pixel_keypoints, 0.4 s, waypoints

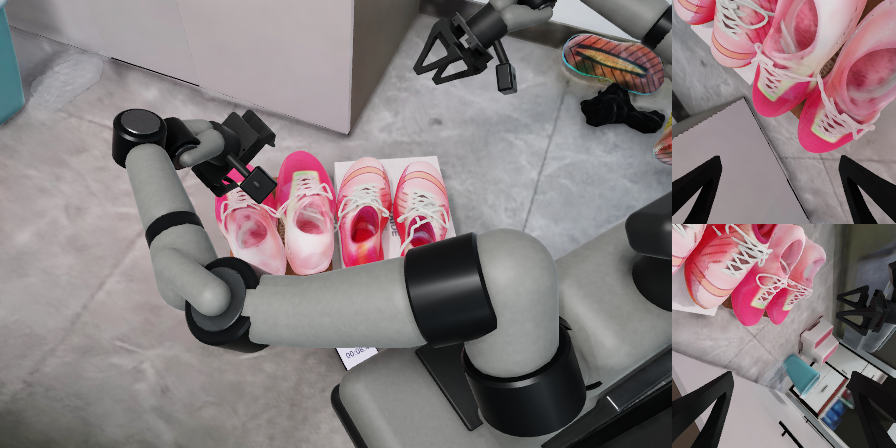R 157 -250 913, -73 53 43, -48 5 -88, 89. L -143 -104 931, 32 15 94, -68 72 12, 89. Camera 1077, 0 -55 -83

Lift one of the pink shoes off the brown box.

R625178481596286480557262497 L392341506398441478440371518
